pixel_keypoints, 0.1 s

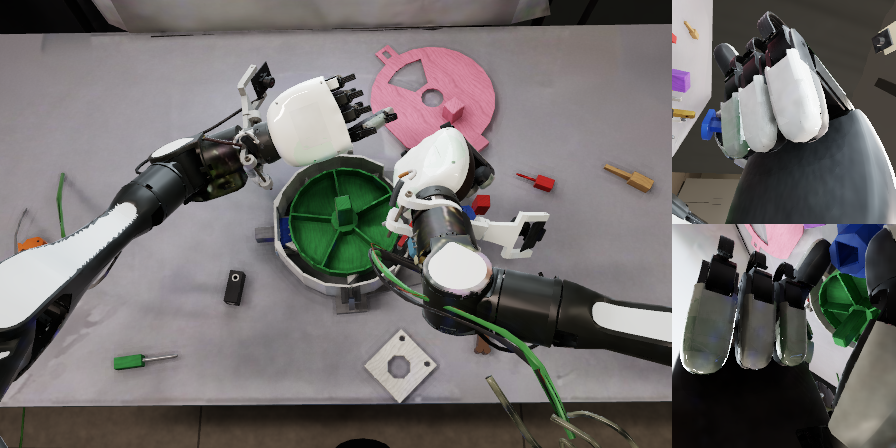R 149 -12 750, 13 32 94, 9 94 -33, 24, tips 32 94 72, 37 47 77, 25 72 2, 41 69 -11, 56 66 -23. L 29 -133 809, 66 19 72, 74 -29 -60, 75, tips 24 -124 76, 30 -27 86, 11 -76 7, 25 -76 -5, 41 -76 -18. Camera 856, -3 -33 -94

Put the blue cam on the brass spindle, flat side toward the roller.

R632424508624471501625493512t500500500i500500500 L458306500551330498495373502t500500500i500500500
